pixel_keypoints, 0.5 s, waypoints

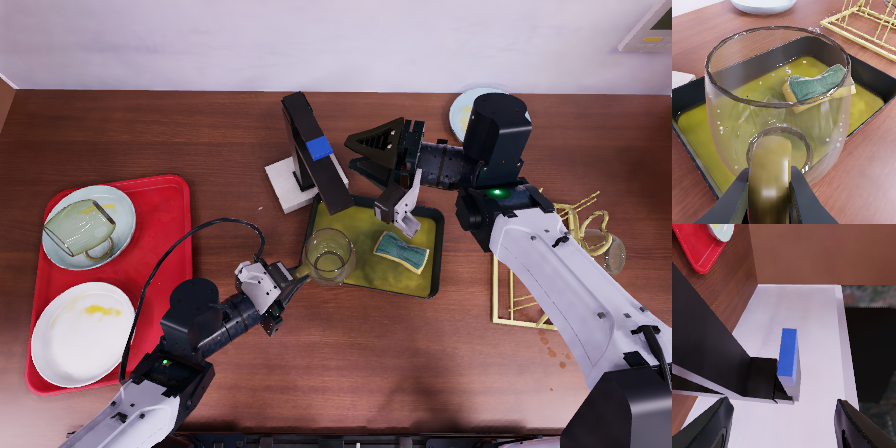R 28 -101 511, -95 -19 24, -14 -41 -90, 47. L -62 87 593, 73 -41 54, 63 72 -29, 17. Camera 707, 0 -36 -93

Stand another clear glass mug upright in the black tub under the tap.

R577388542496399514492361521 L417600579478553573471541563
